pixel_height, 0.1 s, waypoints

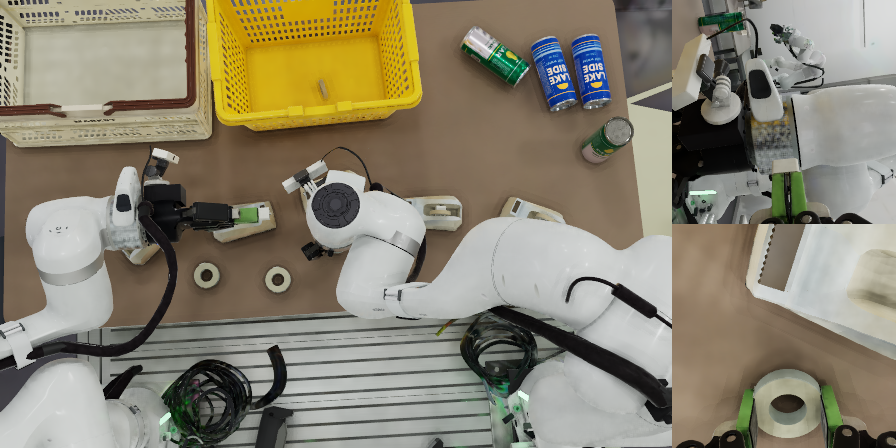R -6 1407 205, 0 100 0, 83 0 55, 43. L -146 1202 217, 100 0 6, 0 -100 0, 3. Camera 1420, -1 99 17, 100 1 0

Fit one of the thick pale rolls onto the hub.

R338239040500501499460 L250216217500500500497
